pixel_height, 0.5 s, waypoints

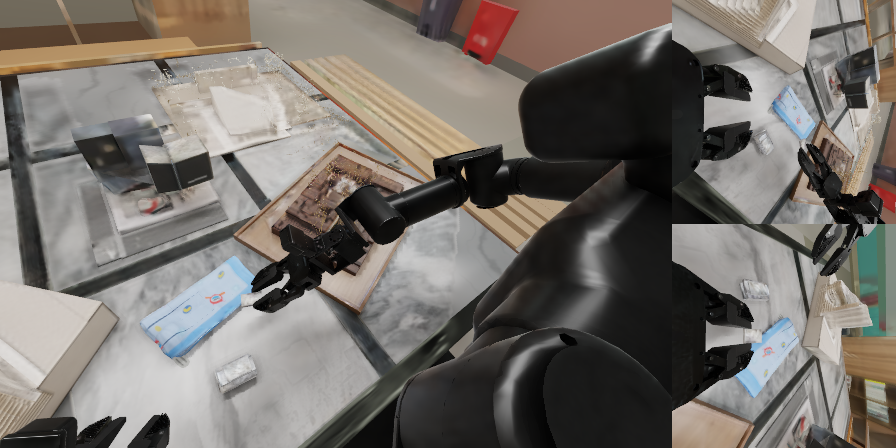R -98 648 314, -76 61 -23, -27 3 96, 29. L -232 580 60, -5 74 67, 100 0 7, 40. Camera 732, 10 75 65, 99 -13 0

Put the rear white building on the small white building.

R250353089502473503471 L137423151500500500499
